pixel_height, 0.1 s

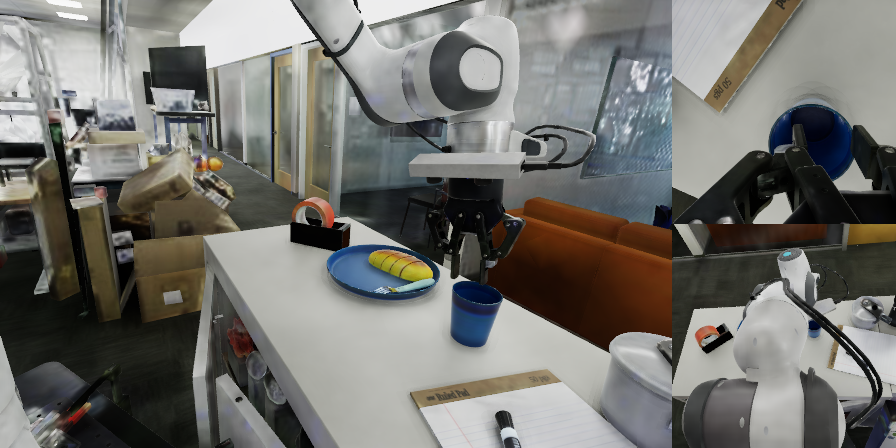R 213 231 483, 4 99 -15, -78 13 61, 38. Camera 349, 2 32 95, 100 -5 0

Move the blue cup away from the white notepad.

R459268118506507498499
